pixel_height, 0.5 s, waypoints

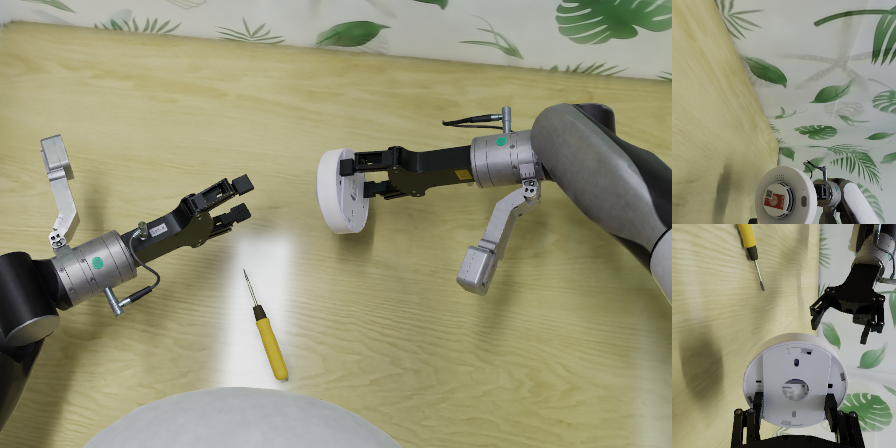R 31 991 345, -92 40 1, -40 -91 8, 58. L -111 974 313, 85 18 49, 13 -98 14, 64. Camera 1105, 0 96 28, 100 0 0

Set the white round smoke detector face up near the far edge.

R350177116488519530459 L242199132493497490500
